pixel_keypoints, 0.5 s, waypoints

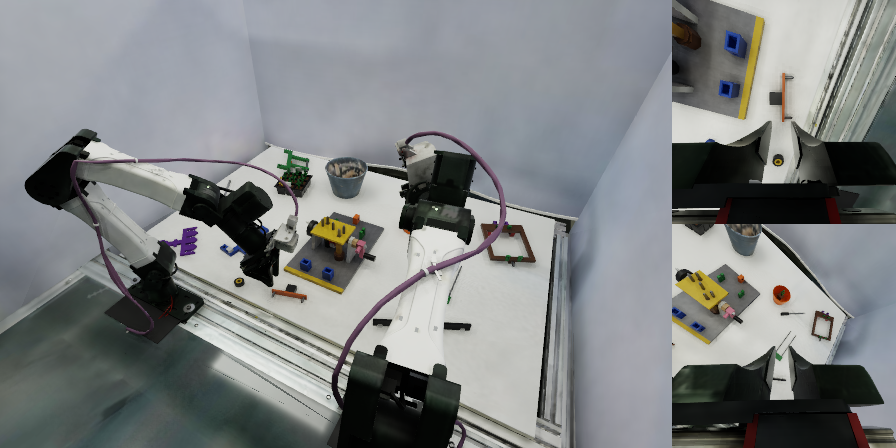R 186 -17 699, 7 -23 97, 93 -35 -14, 20. L -152 126 843, 60 69 40, -21 62 -76, 32. Camera 692, -1 -77 -63

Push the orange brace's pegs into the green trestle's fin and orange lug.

R605506501578491500600477500 L402529499433592496441565502
